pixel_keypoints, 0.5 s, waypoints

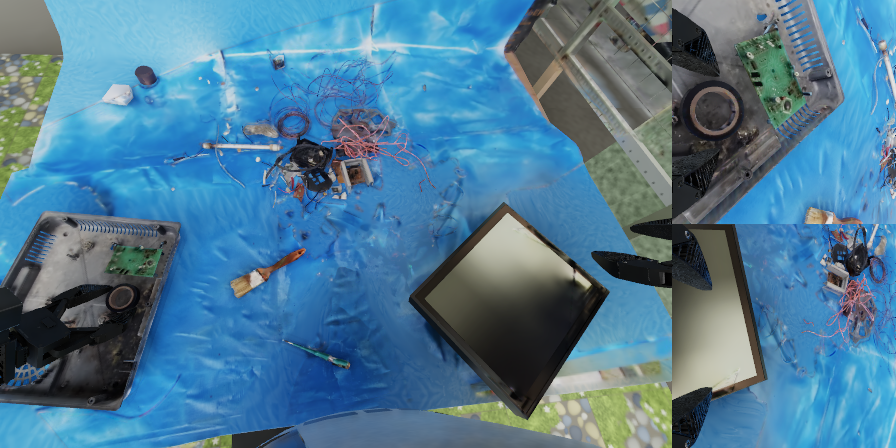R 442 26 461, -31 -14 94, 88 -41 23, 92. L -459 161 609, 35 -24 91, 82 54 -17, 73. Camera 679, 9 -41 -91

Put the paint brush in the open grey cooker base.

L201653398296622416263581417
